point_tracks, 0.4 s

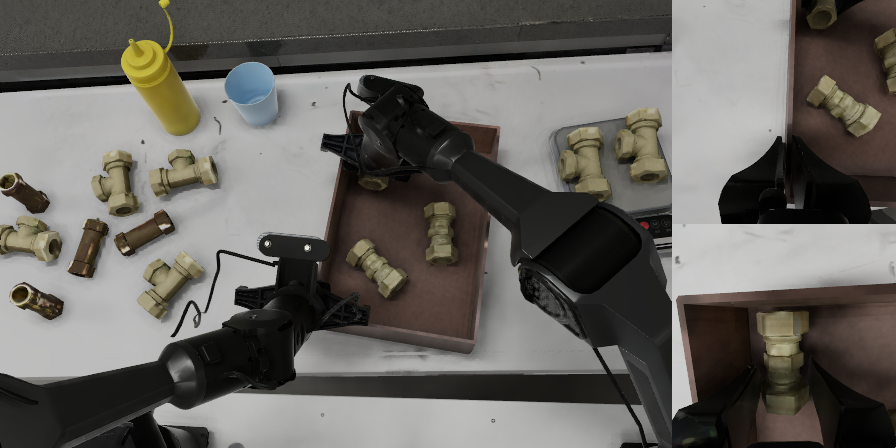R 58 -81 898, -4 16 99, 98 20 1, 42. L -27 86 800, 18 -15 97, 98 14 -16, 4. Camera 845, -11 -36 -93
0: (385.6, 144.4, 0.780)
1: (354.8, 164.0, 0.898)
2: (396.7, 172.5, 0.899)
10: (291.9, 318.5, 0.684)
11: (324.4, 292.3, 0.798)
12: (306.4, 289.4, 0.802)

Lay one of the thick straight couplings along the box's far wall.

0: (386.3, 147.4, 0.785)
1: (370.4, 169.9, 0.904)
2: (383.8, 172.5, 0.904)
10: (291.9, 318.5, 0.684)
11: (323.0, 292.0, 0.799)
12: (307.9, 289.6, 0.802)
